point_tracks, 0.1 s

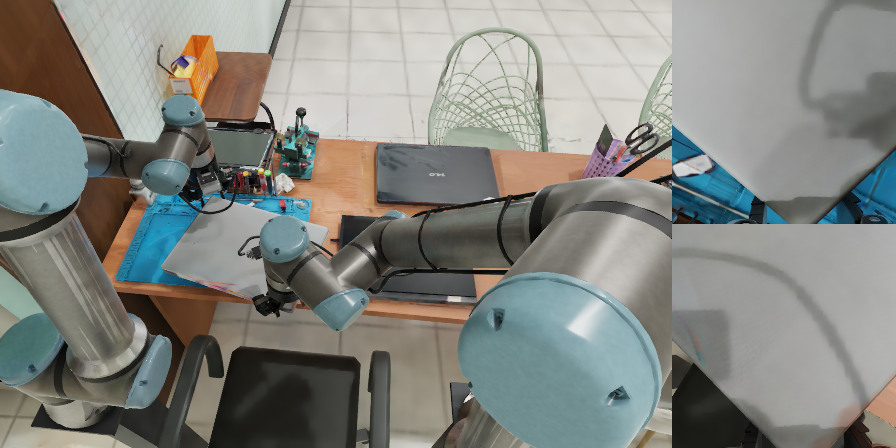R -100 176 912, -6 51 86, 90 -35 27, 54. L -319 -64 1094, -6 51 86, -90 35 -27, 47. Camera 887, 0 -62 -79
0: (287.3, 284.4, 0.809)
1: (273.2, 312.8, 0.902)
2: (305.2, 299.0, 0.922)
10: (202.7, 170.2, 0.991)
11: (199.7, 203.3, 1.085)
12: (225.0, 194.8, 1.103)

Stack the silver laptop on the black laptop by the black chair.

0: (298.5, 283.0, 0.807)
1: (286.7, 309.2, 0.903)
2: (310.4, 298.6, 0.919)
10: (211.3, 172.3, 0.988)
11: (209.7, 205.0, 1.083)
12: (230.7, 197.6, 1.099)
